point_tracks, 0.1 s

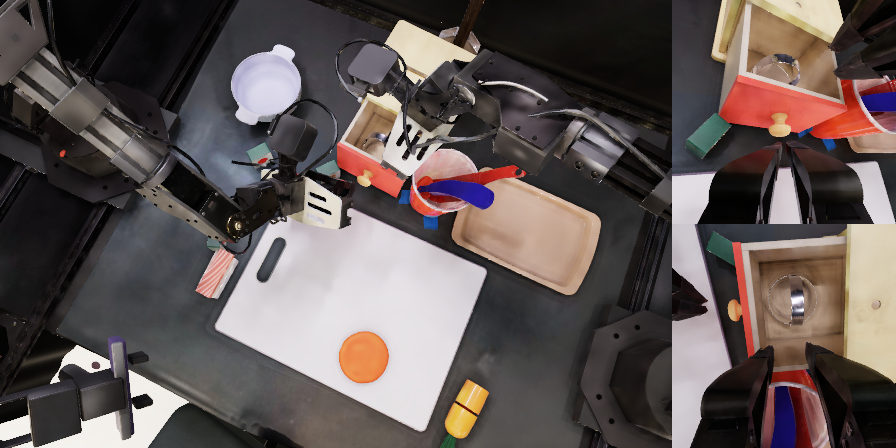R 94 -117 632, -21 8 97, 53 -83 18, 25. L 18 -57 663, 67 -29 68, 74 32 -59, 2. Camera 717, 0 -23 -97
0: (437.1, 116.1, 0.515)
1: (393.4, 155.3, 0.628)
2: (408.8, 130.7, 0.636)
10: (288.9, 207.4, 0.582)
11: (353.6, 188.4, 0.657)
12: (342.8, 184.5, 0.670)

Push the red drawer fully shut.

0: (456.9, 135.2, 0.492)
1: (402.9, 168.0, 0.604)
2: (419.1, 141.3, 0.611)
10: (293.5, 208.1, 0.589)
11: (357.1, 189.2, 0.664)
12: (346.3, 185.3, 0.677)
